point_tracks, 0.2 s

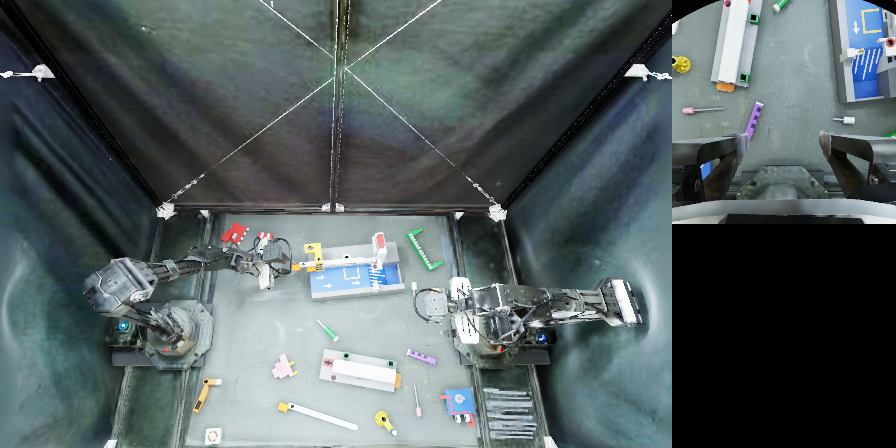R 270 239 966, -32 40 86, -1 -91 42, 62. L -135 135 1178, 80 18 57, -11 -89 43, 19. Camera 1219, 3 -43 -90
0: (472.0, 308.3, 0.863)
1: (444.3, 334.6, 0.949)
2: (440.3, 302.1, 0.983)
10: (256.7, 263.1, 1.110)
11: (292.0, 261.8, 1.187)
12: (292.8, 273.8, 1.169)

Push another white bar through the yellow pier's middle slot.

0: (472.1, 308.3, 0.863)
1: (444.4, 334.6, 0.949)
2: (440.4, 302.0, 0.983)
10: (260.1, 262.7, 1.112)
11: (295.2, 264.9, 1.185)
12: (295.6, 271.0, 1.177)
